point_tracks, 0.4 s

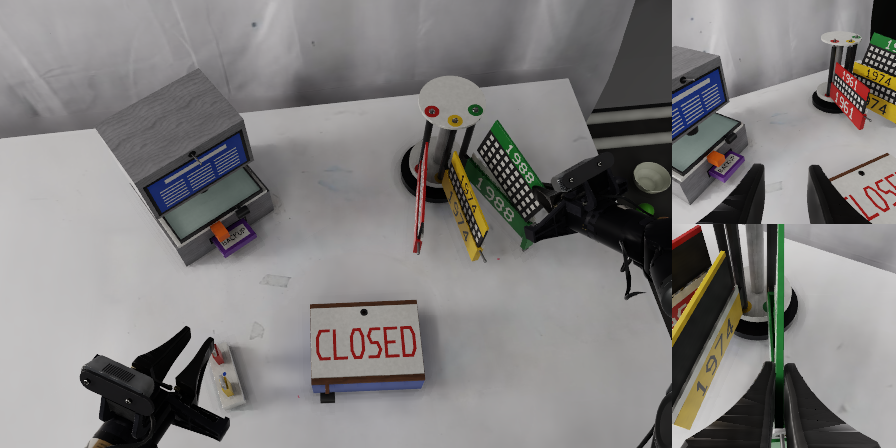R 310 -47 868, -37 -36 86, 87 -45 20, 4. L -162 138 661, 39 -64 66, 91 37 -19, 24. Camera 944, -2 -47 -88
0: (605.1, 220.8, 0.766)
1: (536.9, 195.9, 0.866)
2: (549.6, 189.0, 0.871)
10: (126.8, 438.3, 0.581)
11: (210.2, 353.3, 0.657)
12: (177.0, 337.7, 0.665)

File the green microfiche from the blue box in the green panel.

0: (603.4, 223.6, 0.770)
1: (535.4, 200.3, 0.871)
2: (545.8, 194.4, 0.875)
10: (126.6, 438.2, 0.581)
11: (210.6, 353.5, 0.657)
12: (176.1, 337.2, 0.665)
